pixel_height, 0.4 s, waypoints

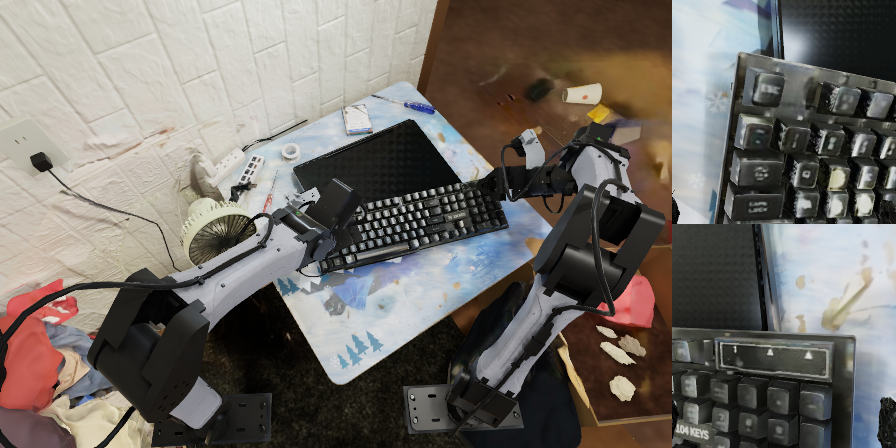R 355 735 487, -49 76 42, 87 38 32, 94. L -19 729 351, 8 89 44, 90 -25 35, 93. Camera 818, 0 88 47, 100 0 0

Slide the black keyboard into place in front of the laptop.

R498193053521511528500 L322234075532516485501
